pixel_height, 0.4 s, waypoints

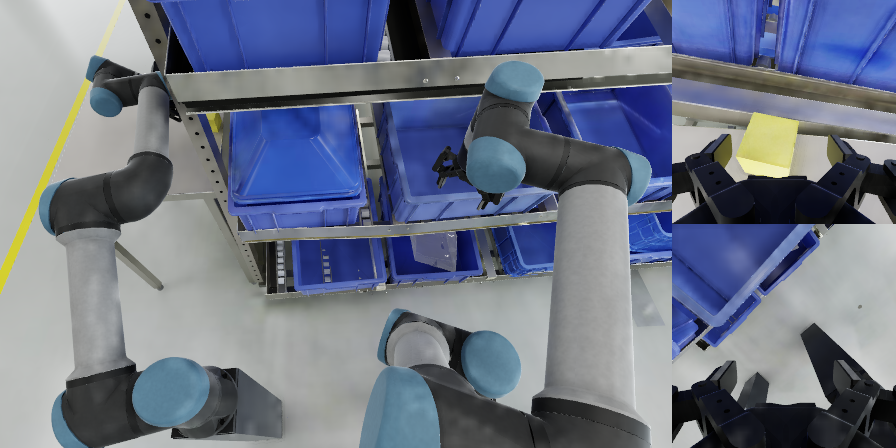R 262 656 458, 0 100 0, 79 0 -61, 85. L -471 870 954, 76 64 13, 17 0 -99, 85. Camera 964, -1 86 51, 100 1 0

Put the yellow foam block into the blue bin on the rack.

R461195308 L205118040500494500500
